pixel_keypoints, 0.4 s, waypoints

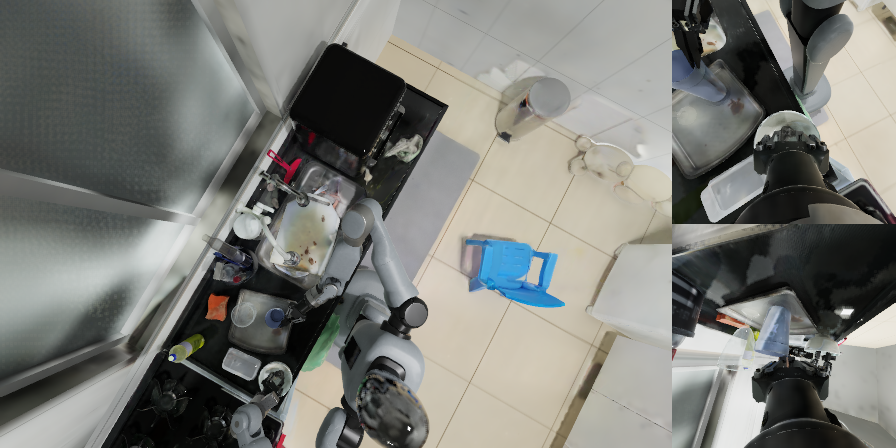R -229 419 1304, -72 64 27, 69 71 14, 5. L -235 645 1352, 21 -8 97, 57 82 -6, 35. Camera 1572, 0 -8 -100

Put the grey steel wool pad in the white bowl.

R465627500441645499448657501 L434750502450735501441715502
